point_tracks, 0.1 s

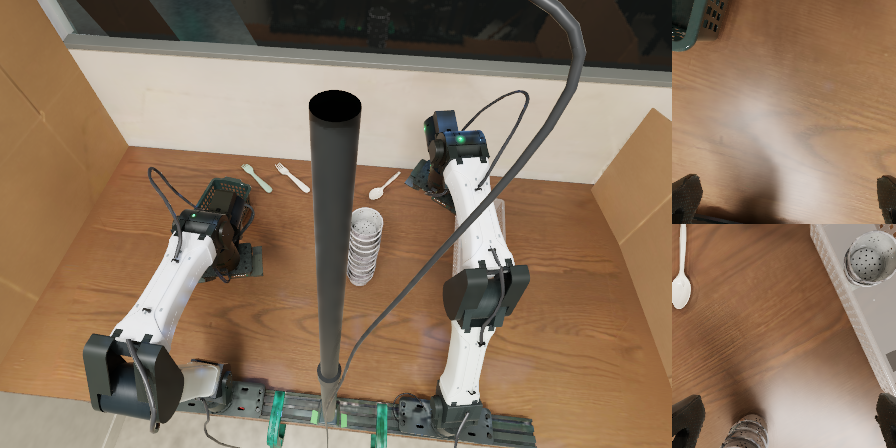R 236 -64 850, 16 26 95, 79 55 -29, 91. L -230 111 830, -5 42 90, 99 -10 10, 92. Camera 930, 2 -56 -83
0: (443.0, 176.9, 0.736)
1: (416.7, 184.5, 0.866)
2: (457.9, 209.5, 0.834)
10: (222.8, 254.3, 0.722)
11: (259.8, 269.8, 0.836)
12: (209.8, 275.4, 0.825)

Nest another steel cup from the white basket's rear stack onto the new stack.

0: (456.8, 178.2, 0.792)
1: (443.8, 183.1, 0.924)
2: (468.4, 218.6, 0.876)
